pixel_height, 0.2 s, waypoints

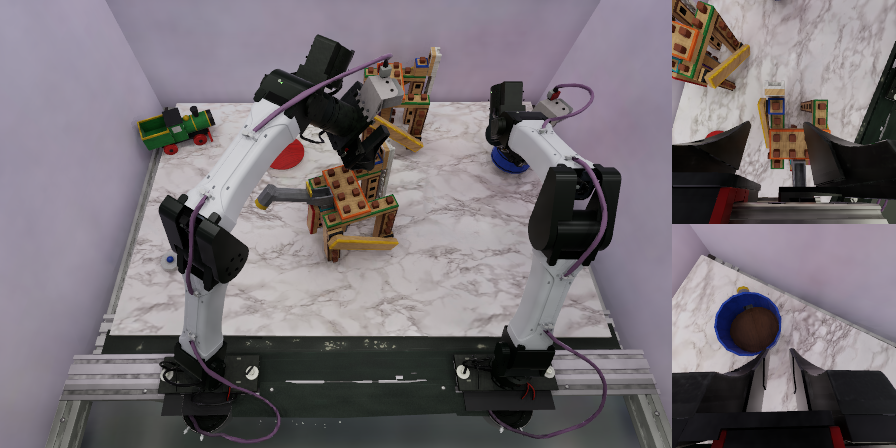R 469 735 604, 75 56 35, 44 -4 -90, 31. L 58 590 500, 69 68 25, 33 1 -94, 82. Camera 848, 0 88 48, 100 0 0

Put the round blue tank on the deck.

R530149121505506495499 L361148252498500501499
